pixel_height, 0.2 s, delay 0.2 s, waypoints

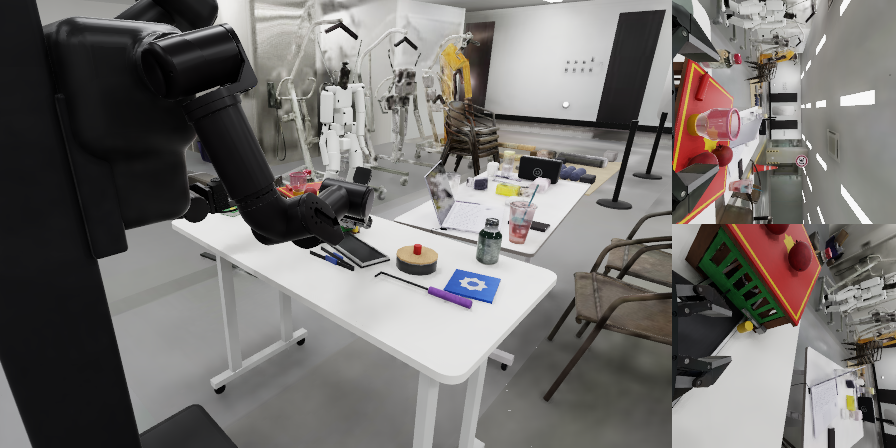R 67 451 1187, 16 55 82, 94 16 -29, 50. L -206 335 1332, 71 -12 69, 70 3 -71, 107. Camera 542, 0 36 93, 100 0 0

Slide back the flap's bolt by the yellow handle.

R357221085494494504492
